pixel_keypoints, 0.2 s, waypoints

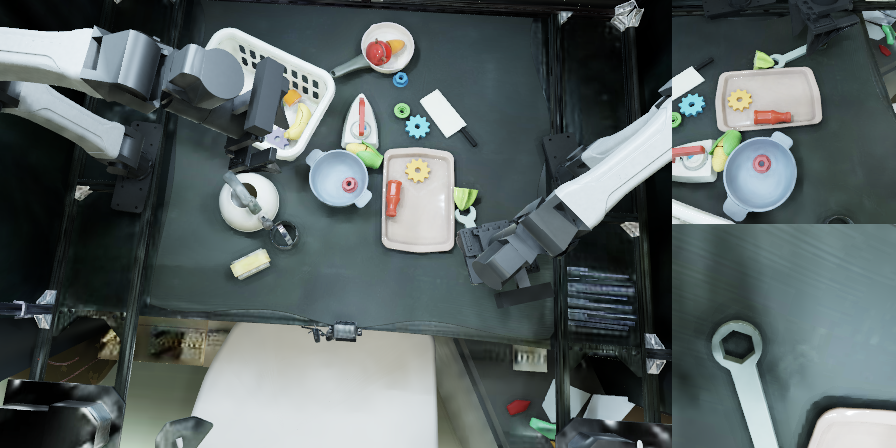R 277 24 888, -8 26 96, -98 17 -13, 74. L -92 -121 721, 74 24 63, -14 97 -21, 73. Camera 937, -1 -20 -98

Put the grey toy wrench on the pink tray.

R669500523669503519627530527
